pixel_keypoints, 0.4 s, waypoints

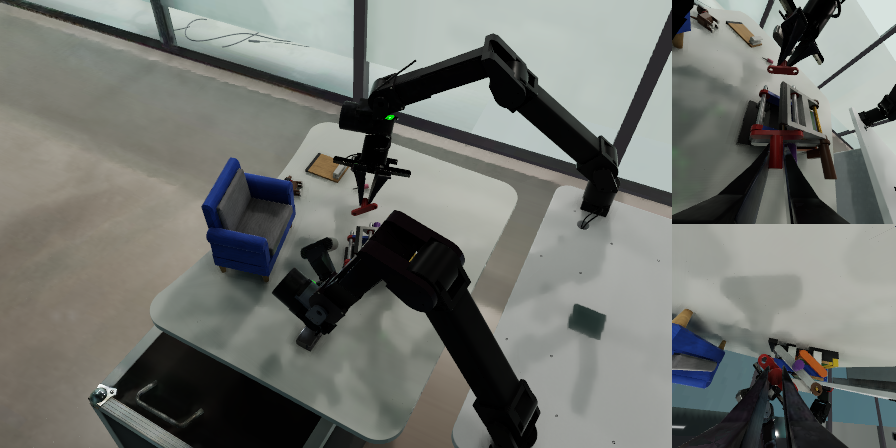R 63 -49 1315, -18 97 16, 98 17 9, 14. L 39 92 1199, 39 -37 84, 79 -34 -51, 15. Camera 1024, 0 -66 -75

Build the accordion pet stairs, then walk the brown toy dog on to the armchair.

R537398497523479493532481491 L496612500524567503516571497
